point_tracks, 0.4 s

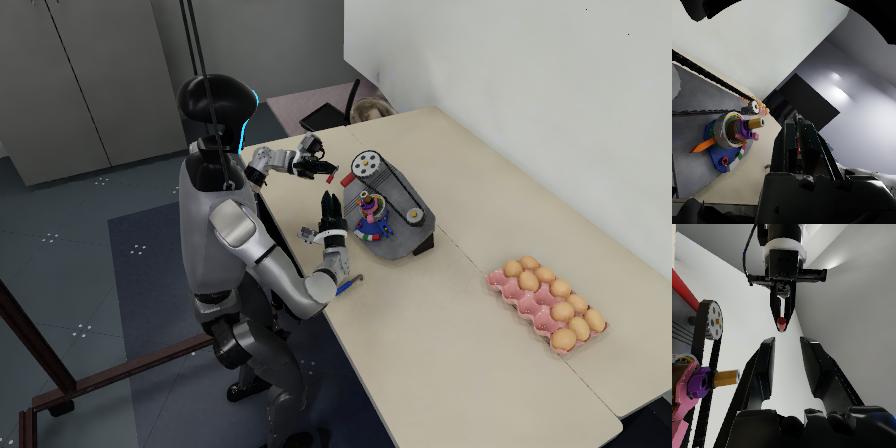R -13 -66 1121, -9 -95 30, -54 -21 -82, 26. L -7 -137 1142, 84 12 -53, -50 -18 -84, 5. Camera 863, 0 -74 -67
0: (334.8, 244.5, 1.085)
1: (335.6, 199.2, 1.140)
2: (325.2, 194.3, 1.102)
10: (294.6, 165.5, 1.205)
11: (330.6, 166.9, 1.132)
12: (335.8, 169.7, 1.153)

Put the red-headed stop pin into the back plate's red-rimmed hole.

0: (335.0, 240.3, 1.095)
1: (335.2, 195.1, 1.149)
2: (325.2, 190.4, 1.110)
10: (294.7, 165.8, 1.204)
11: (331.0, 167.3, 1.132)
12: (335.2, 169.7, 1.148)
